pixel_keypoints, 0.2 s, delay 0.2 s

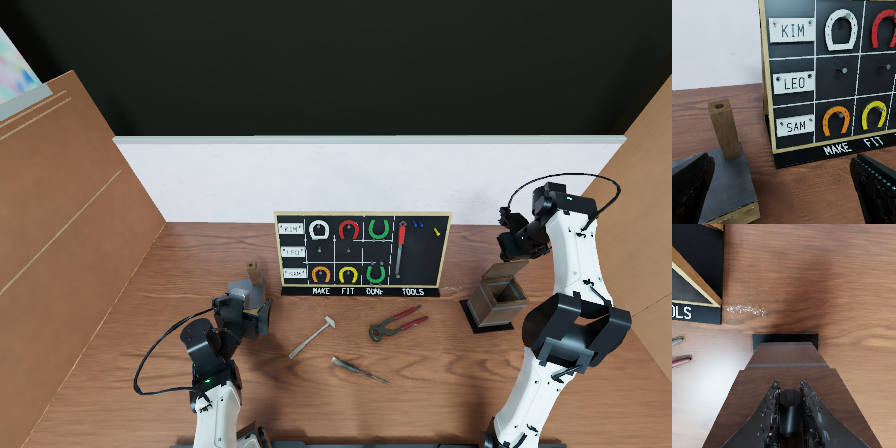R 469 88 762, 0 48 88, 99 -9 5, 14. L -215 196 720, 25 -54 80, 97 16 -19, 81. Camera 849, -2 -70 -72

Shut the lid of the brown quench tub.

R712560442671562468680561468 L392672500437620499400606501
